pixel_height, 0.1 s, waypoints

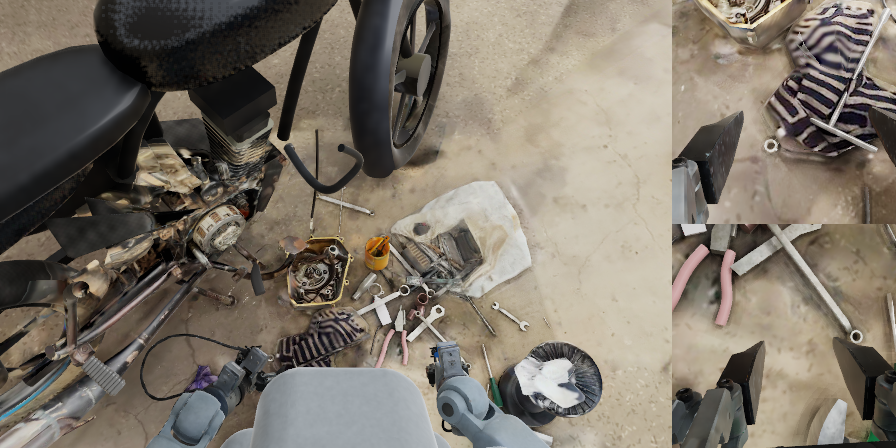R 287 1326 335, 9 88 46, 98 -15 10, 45. L -133 1301 345, 40 70 59, 81 3 -58, 76. Camera 1475, 2 88 48, 100 -2 0

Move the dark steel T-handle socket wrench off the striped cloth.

R452360137498499496491 L279354160500503501493
